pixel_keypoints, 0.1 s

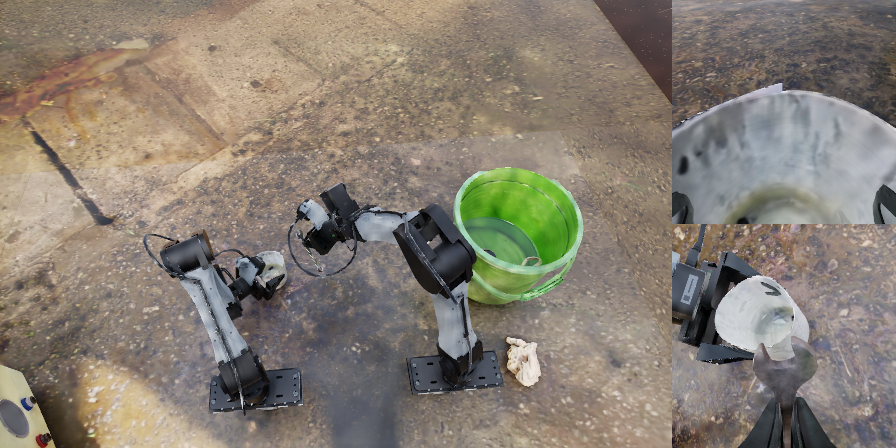R -77 48 1073, -66 29 69, 47 -57 68, 8. L -196 131 1191, 65 -46 61, 74 56 -37, 88. Camera 1161, -2 -51 -86

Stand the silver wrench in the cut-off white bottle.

R486498507450515496453508492 L403599500446581501424551499
